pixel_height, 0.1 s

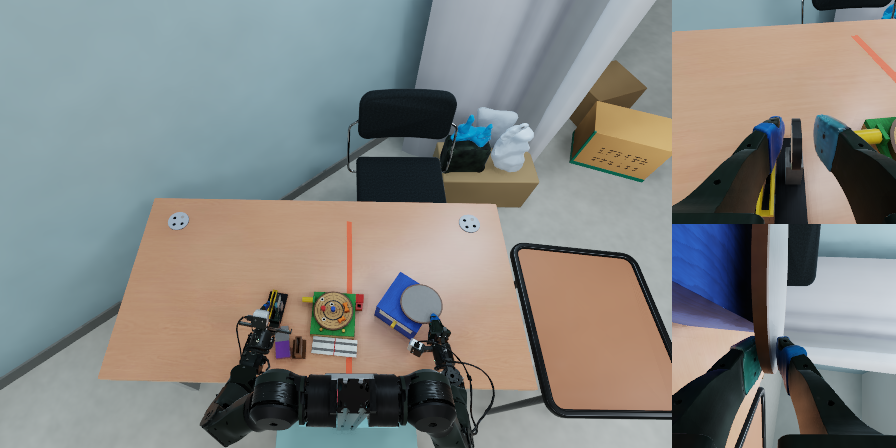R 307 1205 357, -8 17 98, 0 -99 17, 7. L -209 1187 394, 18 21 96, 98 0 -18, 18. Camera 1320, 0 86 51, 100 0 0

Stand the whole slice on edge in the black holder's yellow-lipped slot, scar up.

R430316147494489513493 L272305132500500500501
